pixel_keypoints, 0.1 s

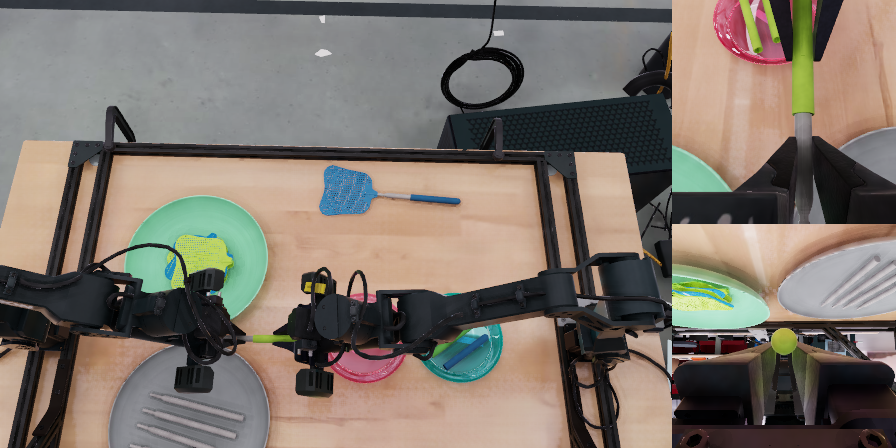R -85 177 892, -81 20 55, -3 92 -38, 12. L -154 177 897, 65 30 70, -3 93 -37, 8. Camera 1021, 1 -37 -93

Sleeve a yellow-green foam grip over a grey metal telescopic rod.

R508658495445659490444679496 L335648495401689489404648496
